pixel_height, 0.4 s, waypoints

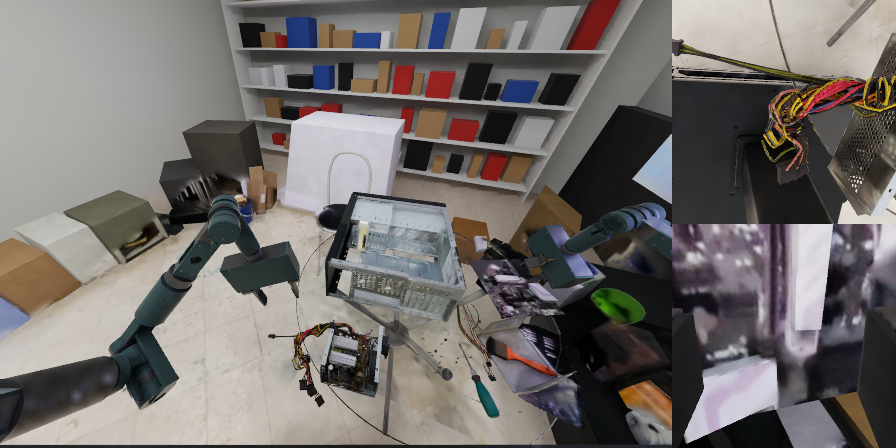R 614 548 480, 9 94 34, -1 -34 94, 42. L -142 508 360, 21 98 3, 97 -21 13, 79. Base. Camera 695, 0 61 80, 100 -1 0

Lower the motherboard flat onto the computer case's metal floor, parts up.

R512274076470498514500 L280295186500500500501 B500500501
